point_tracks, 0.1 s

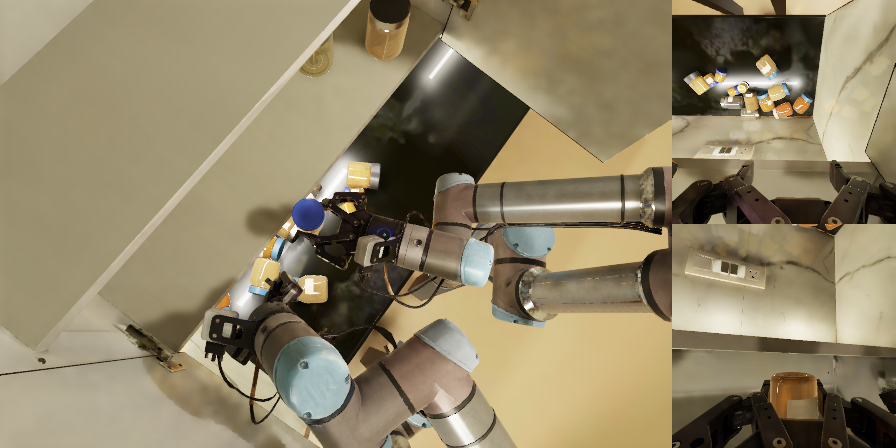R -52 -9 776, -95 -25 20, -29 93 -21, 53. L -143 139 740, -40 -10 91, -61 77 -18, 88. Camera 1420, 0 -25 -97
0: (371.3, 235.9, 0.752)
1: (313.5, 200.4, 0.784)
2: (301.2, 237.9, 0.768)
10: (271.1, 326.7, 0.631)
11: (232.2, 329.8, 0.730)
12: (272.8, 279.7, 0.750)

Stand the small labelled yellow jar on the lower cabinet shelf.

0: (309.3, 223.5, 0.749)
1: (251.7, 197.3, 0.781)
2: (244.9, 213.8, 0.774)
10: (271.0, 326.7, 0.631)
11: (232.2, 329.9, 0.730)
12: (272.7, 279.7, 0.750)
